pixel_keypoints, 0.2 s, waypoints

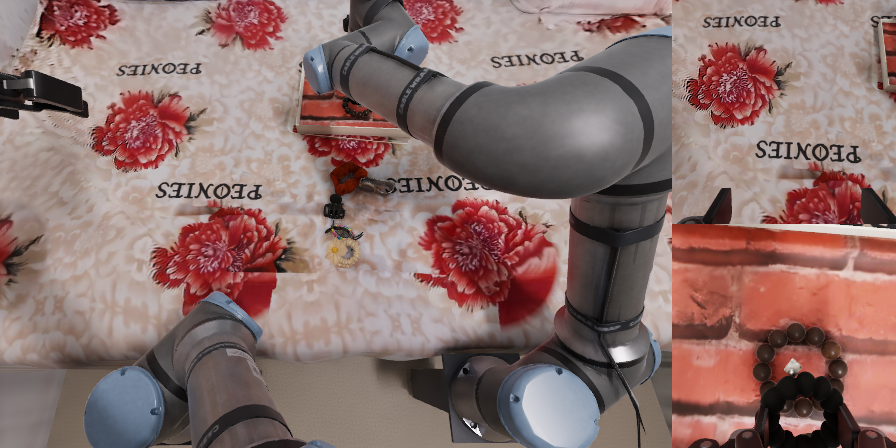R 62 -351 887, 0 27 96, 100 -4 1, 49. L -374 -149 437, -2 -8 100, 100 -2 2, 88. Camera 763, 0 -39 -92

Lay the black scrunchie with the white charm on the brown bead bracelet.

R528254501518303502529303501
